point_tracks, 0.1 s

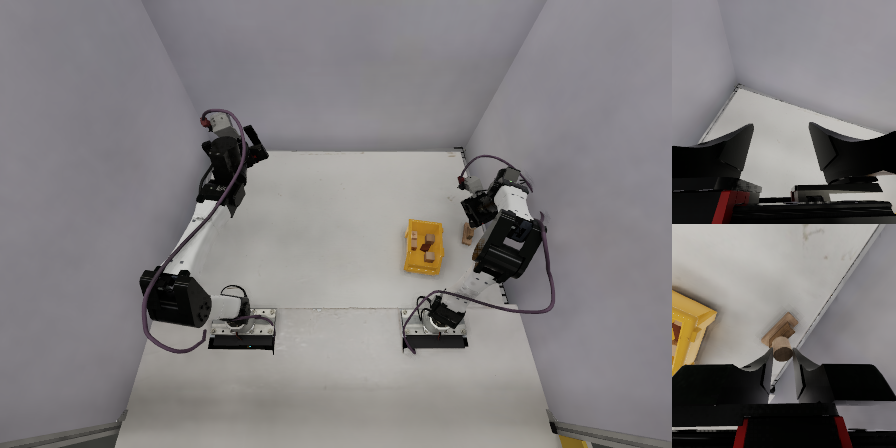R 501 -4 1008, -1 18 98, 88 -46 10, 31. L -276 -226 843, -18 -75 64, 95 -31 -9, 92. Camera 967, 0 -49 -87
0: (495.0, 216.0, 0.890)
1: (470.0, 226.2, 1.006)
2: (481.9, 219.6, 1.011)
10: (242.6, 173.8, 0.767)
11: (260.9, 142.0, 0.838)
12: (226.6, 154.7, 0.849)

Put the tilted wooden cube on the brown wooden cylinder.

0: (495.4, 215.6, 0.889)
1: (472.1, 225.1, 1.005)
2: (481.3, 220.1, 1.008)
10: (242.5, 173.8, 0.767)
11: (260.9, 142.0, 0.838)
12: (226.6, 154.7, 0.849)
